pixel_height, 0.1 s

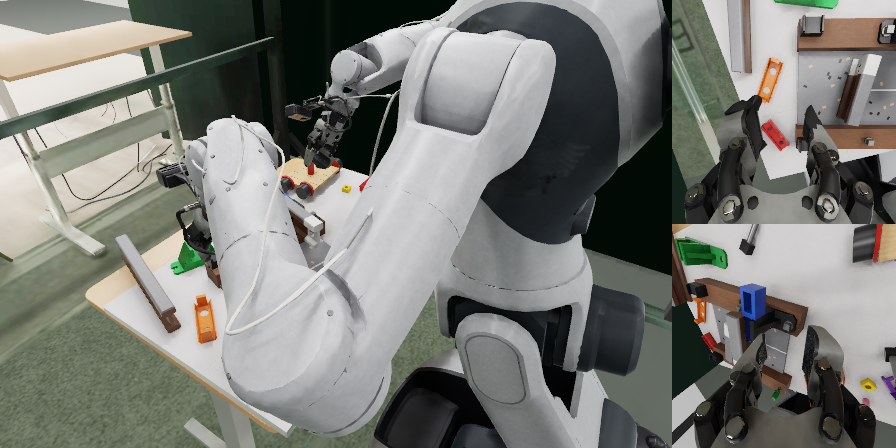R -56 532 970, -43 88 -20, 59 45 67, 38. L -214 482 591, -33 87 37, 75 0 66, 39. Camera 698, 0 60 80, 100 0 0

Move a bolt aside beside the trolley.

R326161168507498501499 L214243216500500500501
